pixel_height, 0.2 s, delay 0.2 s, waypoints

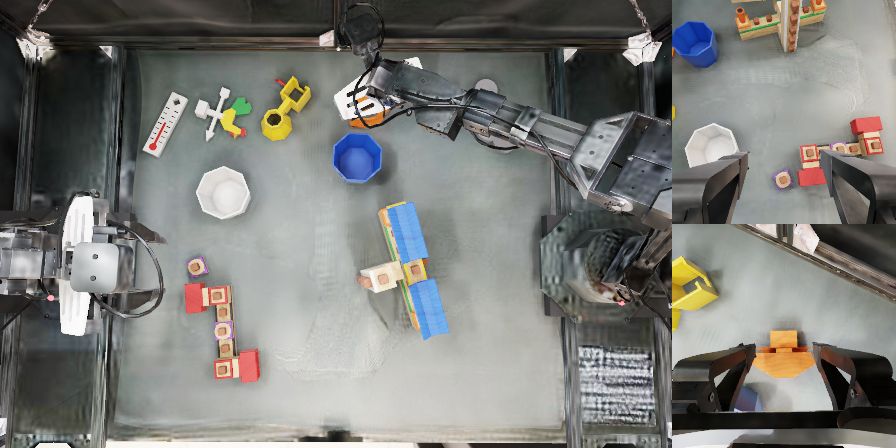R 65 802 312, -15 94 31, 91 0 42, 55. L -227 593 4, 58 82 -2, -1 -1 -100, 54. Camera 864, 1 100 10, 100 -1 0

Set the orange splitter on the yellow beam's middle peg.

R369097061500500500501 L158266272500500500501
